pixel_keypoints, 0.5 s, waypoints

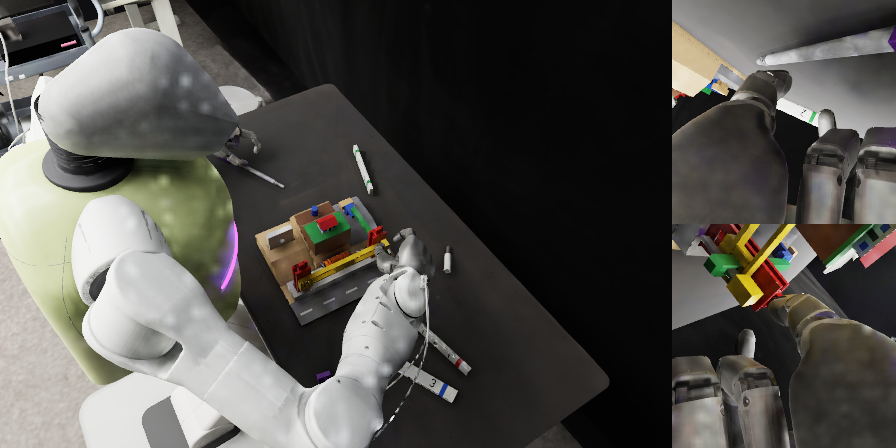R 121 43 1094, -32 -16 93, -89 38 -24, 24, tips -41 -76 199, -37 -106 197, -20 -74 103, 1 -77 96, 20 -84 87. L -244 -190 1370, 57 65 50, 50 -76 41, 38, tips -48 69 201, -45 116 201, -20 74 102, 0 76 96, 18 82 86. Camera 1023, 0 -60 -80

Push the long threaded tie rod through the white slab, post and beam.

R578546500562522501544535499t500499500i500501500 L357342501392375514379401513t500500500i500499500
